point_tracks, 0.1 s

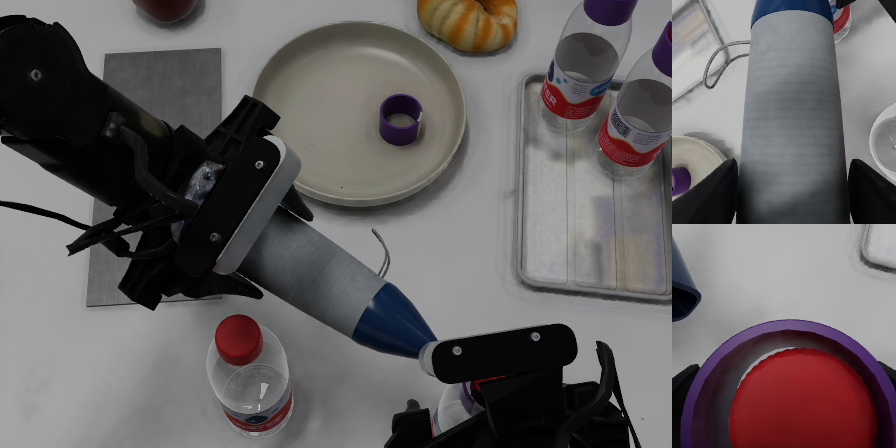R 101 128 579, -8 -13 99, 99 -14 6, 85. L -46 15 566, 55 40 73, -54 84 -6, 54. Camera 688, 0 -45 -89
0: (534.8, 481.7, 0.460)
1: (406.3, 418.4, 0.576)
2: (552.5, 395.1, 0.582)
10: (143.2, 166.0, 0.478)
11: (239.5, 291.8, 0.564)
12: (298.6, 200.1, 0.569)

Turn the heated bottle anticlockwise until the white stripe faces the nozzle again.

0: (518.9, 482.7, 0.460)
1: (405.4, 404.3, 0.578)
2: (556.2, 402.8, 0.578)
10: (143.0, 166.0, 0.478)
11: (249.5, 276.3, 0.565)
12: (288.9, 215.1, 0.568)
